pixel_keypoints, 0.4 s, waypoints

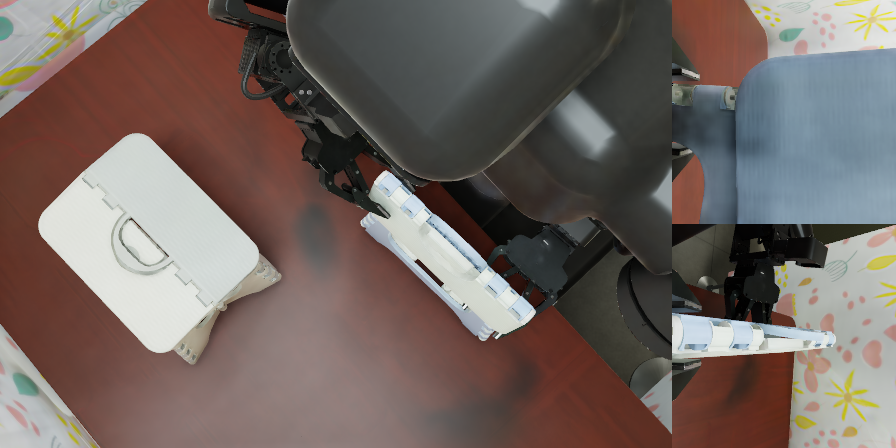R 65 -32 973, 62 67 40, -69 72 -13, 36. L 190 121 1066, -68 73 2, -72 -68 17, 47. Camera 1173, 0 -18 -98

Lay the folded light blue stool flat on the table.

R493344498563445496551463501 L712538500642633497654649504
